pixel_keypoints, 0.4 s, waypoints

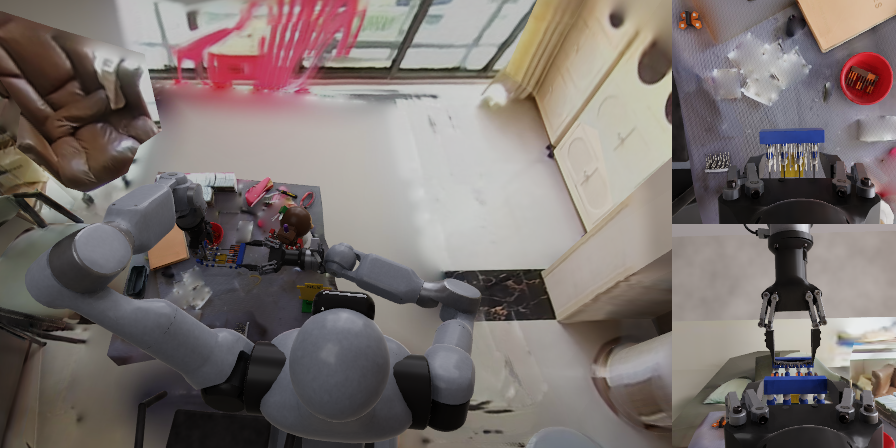R -277 91 1171, -100 -7 3, 8 -85 52, 71. L -382 80 1171, -1 51 86, 8 -86 51, 61. Camera 1291, 1 -52 -86

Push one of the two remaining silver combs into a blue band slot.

R448550499405562503410529496 L372513498386526496380557501
